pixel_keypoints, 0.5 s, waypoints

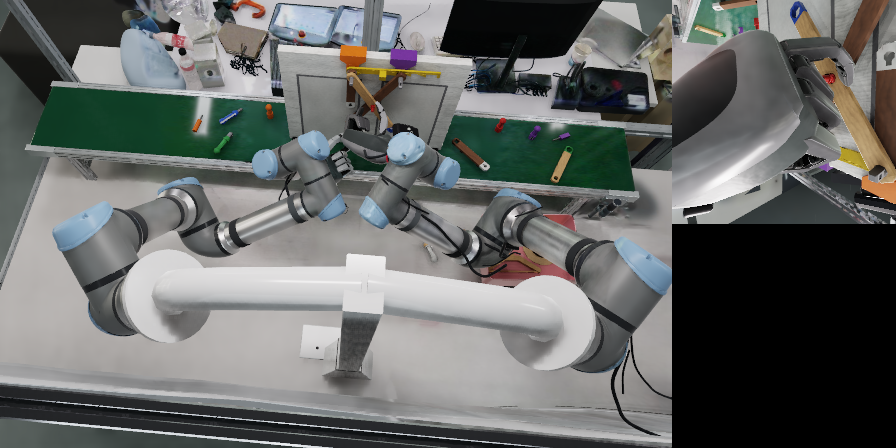R 96 -333 1384, 23 -80 55, -85 11 51, 38, tips -35 102 202, -33 156 203, -24 122 123, -46 121 109, -64 115 91. L 40 -260 1491, 47 -84 26, 23 40 89, 45, tips 39 100 199, 35 160 200, 26 121 119, 47 120 105, 66 113 87. Camera 1623, 0 -40 -92

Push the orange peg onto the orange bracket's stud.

R524383493543335492522343496t500501500i500500500m500500500l500500500 L494435494514397497509377491t500500500i500500500
